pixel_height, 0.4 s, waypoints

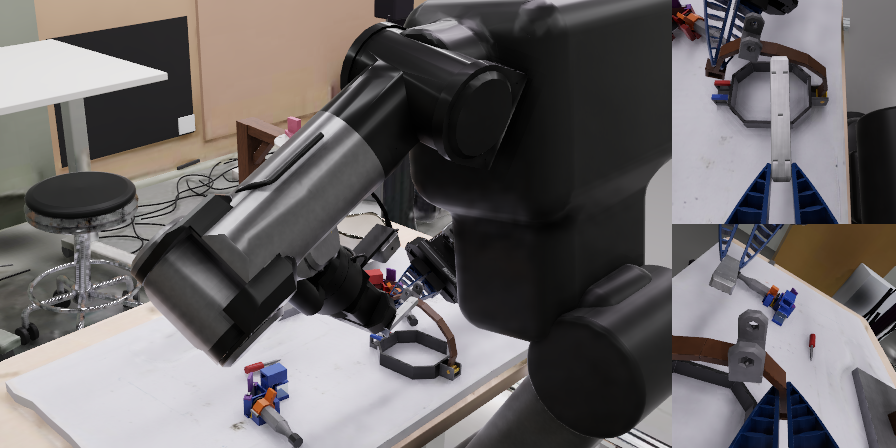R 91 683 1278, -76 32 -56, -64 -53 56, 5. L 62 655 1138, 44 71 55, 78 0 -62, 14. Camera 768, 0 40 92, 100 0 0

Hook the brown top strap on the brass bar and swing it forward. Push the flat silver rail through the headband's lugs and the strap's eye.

R391305077495500495495 L379330114500500500486
